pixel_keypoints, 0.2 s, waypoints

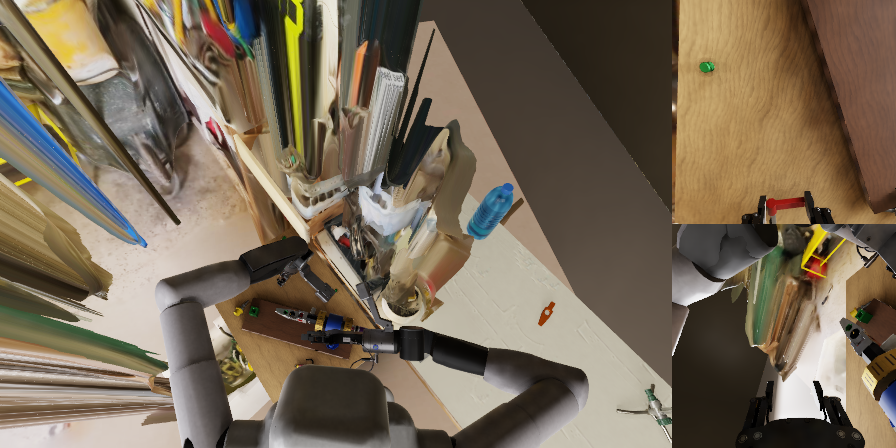R -67 286 1001, -98 1 20, 20 15 97, 44. L -159 173 1289, -20 35 92, -61 69 -39, 45. Camera 1202, 1 -47 -88

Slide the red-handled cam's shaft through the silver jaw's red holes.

R520669500471669496477664504 L455563498451580506455573492
